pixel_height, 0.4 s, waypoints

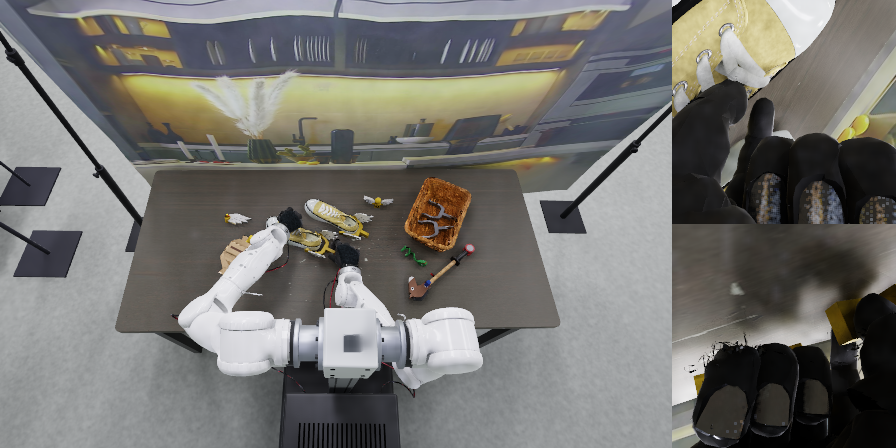R -1 1328 585, -77 50 40, -47 -2 -88, 9, tips 14 -148 196, 10 -158 188, 2 -128 109, 15 -127 98, 24 -125 89. L -163 1299 679, -7 99 15, 33 -12 94, 10, tips -6 152 185, -1 160 180, -18 123 105, -6 123 92, 0 126 80. Camera 1347, 1 88 47, 100 -2 0

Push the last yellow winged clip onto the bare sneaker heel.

R327249020500499500491t500500500i500500500 L290227043498500500501t500500500i500500500
